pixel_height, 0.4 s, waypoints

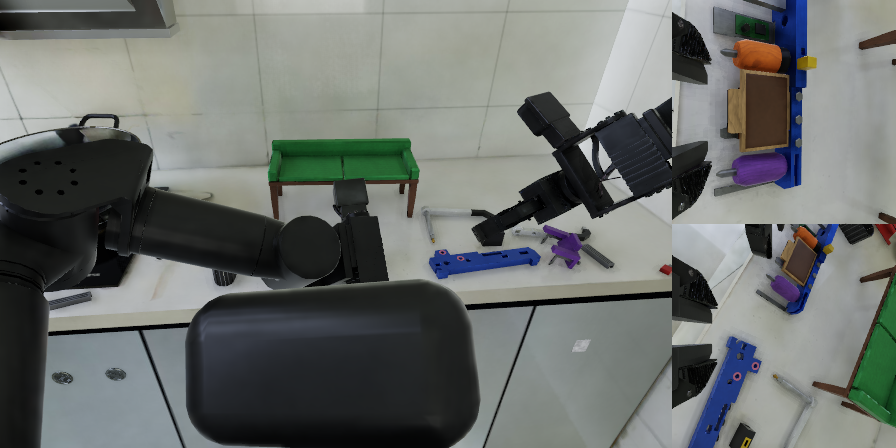R 253 390 572, -36 77 53, 82 0 57, 19. L 16 521 597, -9 76 65, 99 -2 15, 52. Camera 562, 0 55 83, 100 0 0

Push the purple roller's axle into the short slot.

R488229172500500500501 L343281024500500500499
